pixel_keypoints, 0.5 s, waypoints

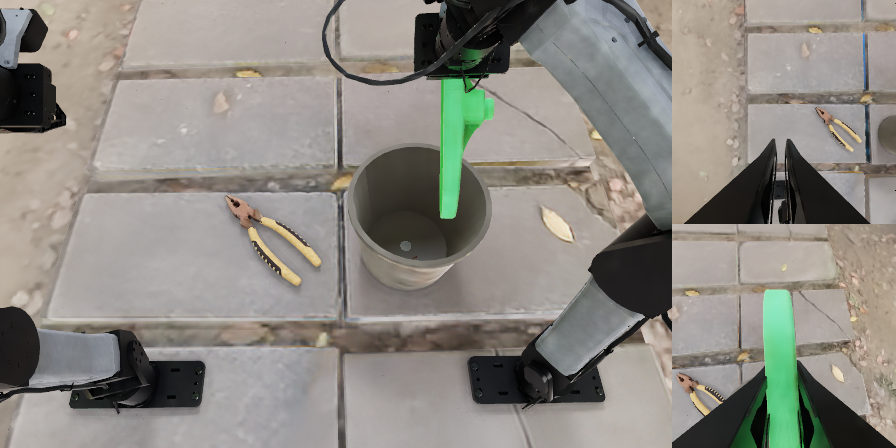R 150 -213 553, 14 -18 97, 99 2 -14, 24. L -353 -133 529, 0 1 100, 100 0 0, 12. Camera 712, 1 -46 -89

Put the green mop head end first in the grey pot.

R622218470604229464620232470 L139292499228341500206341500
